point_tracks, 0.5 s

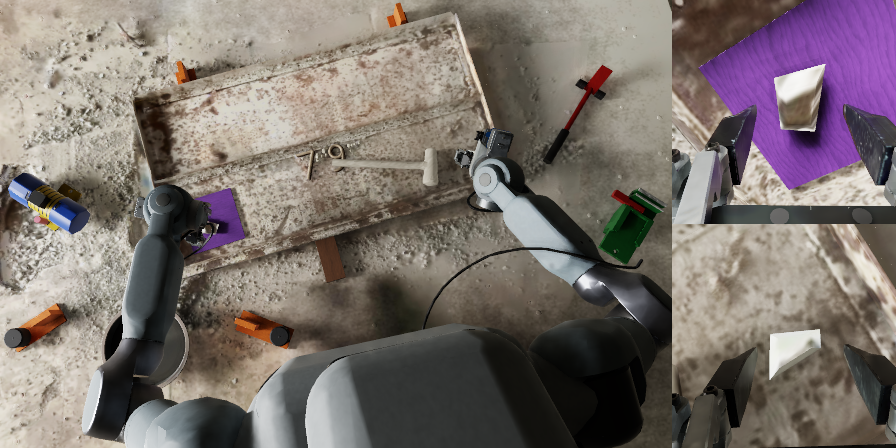R 347 -173 1318, 8 -29 95, 97 23 -1, 61. L -319 6 1278, -1 11 99, 18 -98 11, 58. Camera 1331, 0 -16 -99
0: (481.6, 164.1, 1.203)
1: (457.1, 152.1, 1.318)
2: (488.3, 159.4, 1.317)
10: (193.9, 220.9, 1.159)
11: (209.8, 211.1, 1.282)
12: (203.1, 242.3, 1.273)

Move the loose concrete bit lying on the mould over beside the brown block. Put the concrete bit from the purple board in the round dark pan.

0: (479.8, 163.0, 1.217)
1: (455.7, 151.2, 1.332)
2: (486.4, 158.4, 1.331)
10: (195.7, 221.5, 1.174)
11: (211.2, 212.0, 1.297)
12: (204.7, 242.5, 1.288)
